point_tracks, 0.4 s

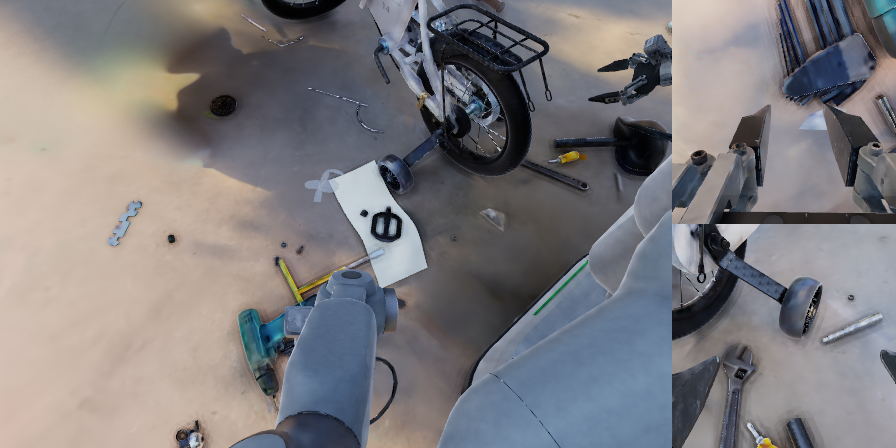R 591 -320 989, -71 -4 71, 46 -78 42, 101. L 4 239 826, -5 43 90, -1 -90 43, 35. Camera 956, 0 -45 -89
0: (657.7, 74.1, 0.904)
1: (587.5, 102.5, 0.964)
2: (598.7, 68.2, 1.014)
10: (342.4, 336.0, 0.718)
11: (338.2, 334.0, 0.838)
12: (338.4, 363.4, 0.814)

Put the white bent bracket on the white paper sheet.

10: (335.4, 372.0, 0.703)
11: (332.1, 365.7, 0.823)
12: (334.9, 396.9, 0.798)
